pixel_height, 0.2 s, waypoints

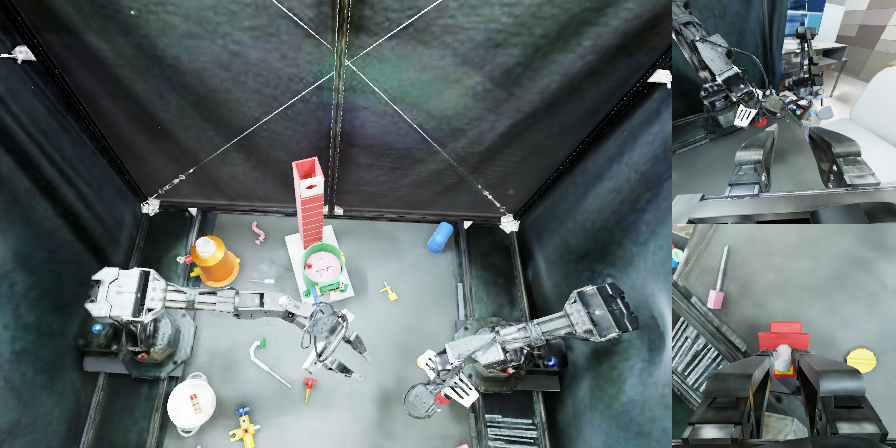R 321 1128 84, 11 95 -28, -62 28 73, 12. L 95 932 117, 80 20 -57, -57 -9 -82, 34. Camera 1226, 4 90 44, 100 -4 0

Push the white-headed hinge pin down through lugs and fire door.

R441388101488510498488 L353352300505496503499
